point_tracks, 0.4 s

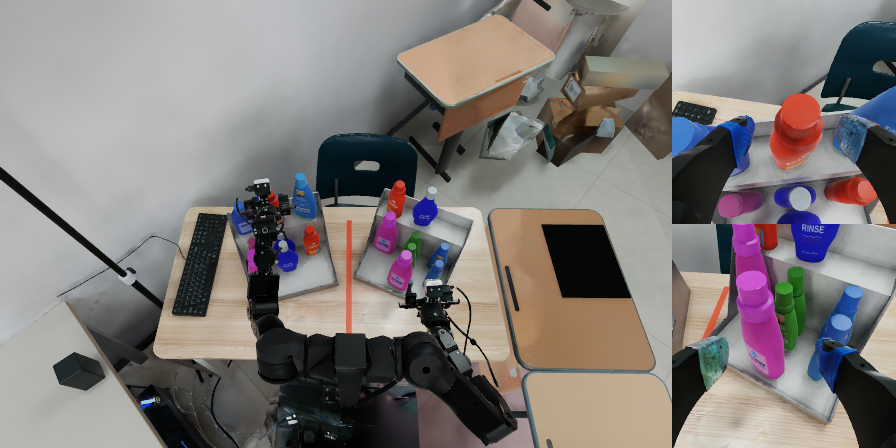R 253 166 1141, -5 -63 78, 100 -6 1, 60. L -209 -82 1206, -13 -49 86, 99 -14 7, 60. Camera 1345, -2 -51 -86
0: (432.6, 314.3, 1.048)
1: (409.1, 282.0, 1.140)
2: (436.2, 280.2, 1.141)
10: (267.2, 215.5, 1.102)
11: (281.1, 195.5, 1.209)
12: (255.1, 199.0, 1.204)

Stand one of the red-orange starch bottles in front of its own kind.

0: (432.6, 314.3, 1.048)
1: (408.9, 282.0, 1.140)
2: (436.4, 280.2, 1.141)
10: (267.9, 213.1, 1.115)
11: (274.7, 194.7, 1.221)
12: (262.5, 196.4, 1.218)
